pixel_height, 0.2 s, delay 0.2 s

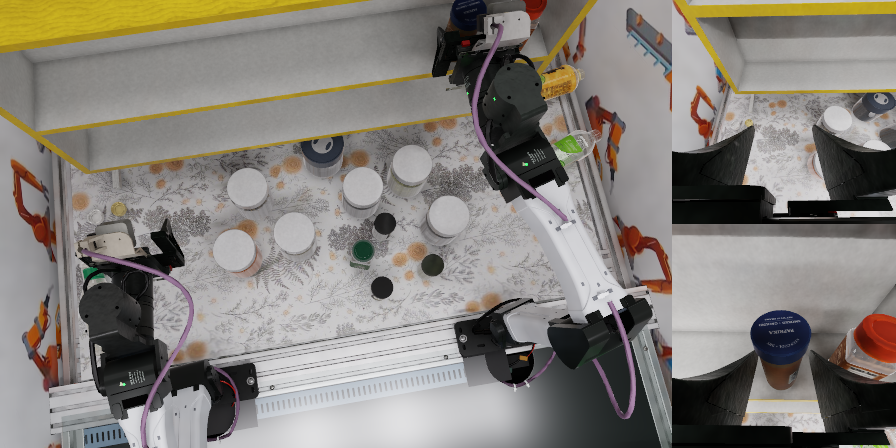R 195 722 467, -16 3 99, 99 -1 16, 65. L -312 842 185, -16 22 96, 99 0 16, 77. Camera 1130, 0 98 22, 100 0 0

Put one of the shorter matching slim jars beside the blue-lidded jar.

R471053421502500502501 L141228287500500500499
